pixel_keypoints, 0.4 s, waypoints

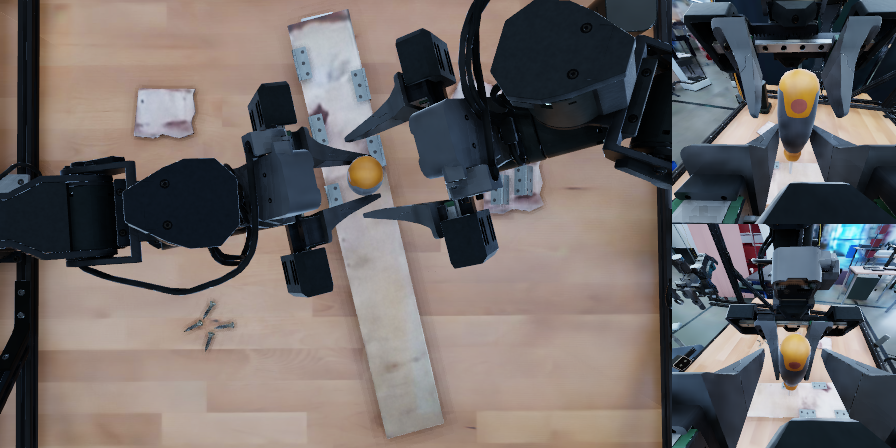R 29 -44 481, -86 22 46, -24 -97 2, 63. L 25 -43 518, 92 -19 35, 22 98 -3, 32. Camera 750, 0 -2 -100

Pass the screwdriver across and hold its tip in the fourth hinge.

R668364500538461501526390499 L403467500531463500522403500
